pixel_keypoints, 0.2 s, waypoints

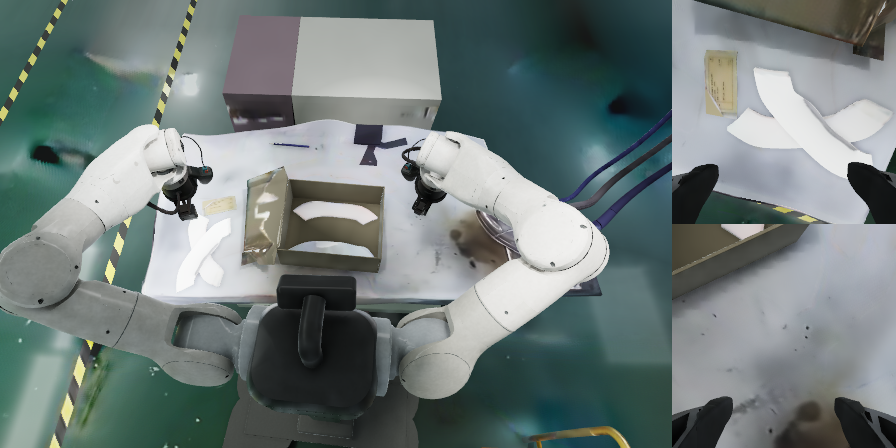R 241 -54 1097, 3 33 94, 51 -82 27, 59. L -369 -53 1047, -4 37 93, 28 89 -35, 74. Camera 1150, 0 -46 -89

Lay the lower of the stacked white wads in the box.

R599441500584486501596454499 L342450522361500525351458517
